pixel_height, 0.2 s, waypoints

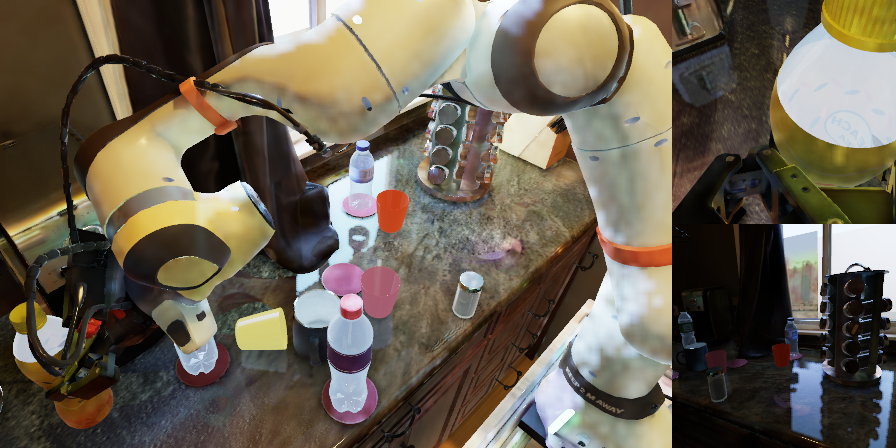R -353 534 317, -77 57 -29, -35 1 94, 62. Camera 749, 0 66 75, 100 0 0

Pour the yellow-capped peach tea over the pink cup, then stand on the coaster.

R096310280513493521460
